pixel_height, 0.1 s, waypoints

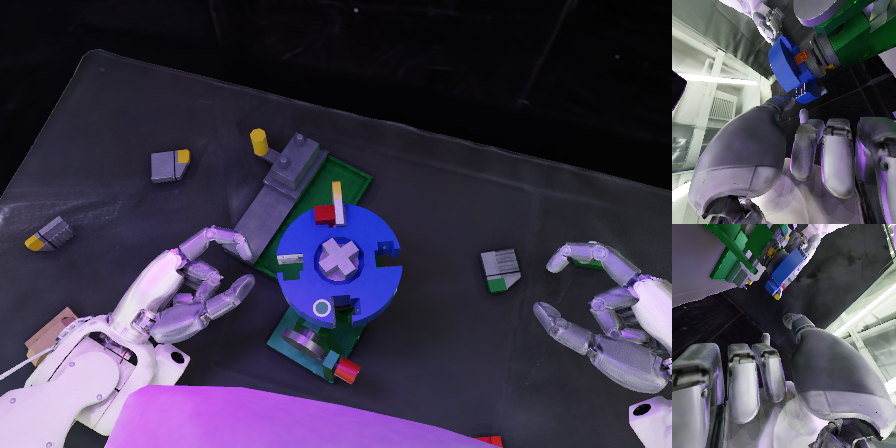R 215 548 164, -85 37 38, -41 -1 -91, 36, tips -47 -71 200, -43 -113 200, -21 -75 99, -2 -79 92, 15 -87 82. L -100 607 208, 99 -5 11, -11 4 99, 19, tips -43 83 195, -42 109 196, -20 75 102, 0 77 96, 19 83 84. Camera 796, 0 92 40, 100 0 0

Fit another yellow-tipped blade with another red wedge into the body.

R569296246501501498502t500500500i500500500l500500500 L248267189500500500502t500501500i500499500m500500500r500500500
